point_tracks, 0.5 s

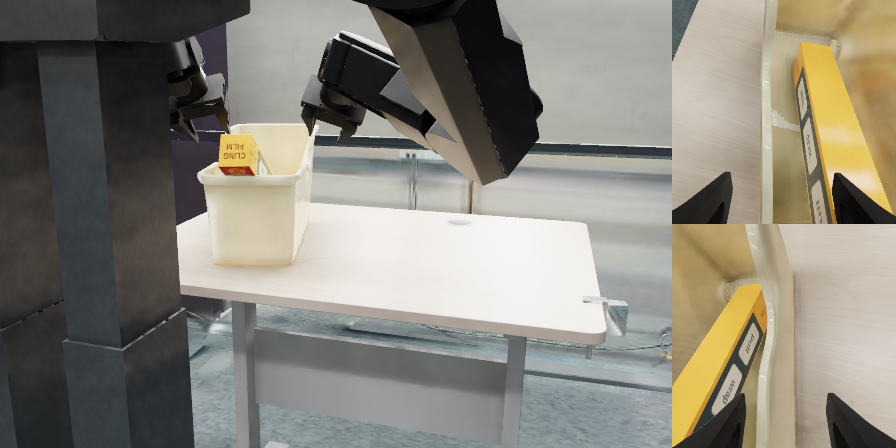R -17 -153 1119, -21 54 81, 95 32 4, 45. L -213 -156 1126, 22 63 75, 97 -20 -11, 55. Camera 342, 0 -97 -25
0: (341.3, 83.4, 1.021)
1: (307.6, 127.7, 1.118)
2: (343.9, 139.9, 1.120)
10: (184.1, 76.9, 1.036)
11: (232.2, 127.9, 1.122)
12: (190.6, 137.4, 1.130)

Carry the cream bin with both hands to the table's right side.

0: (328.3, 89.2, 1.025)
1: (296.3, 133.7, 1.121)
2: (331.9, 145.9, 1.122)
10: (175.5, 87.9, 1.039)
11: (222.5, 135.1, 1.128)
12: (189.0, 144.3, 1.135)
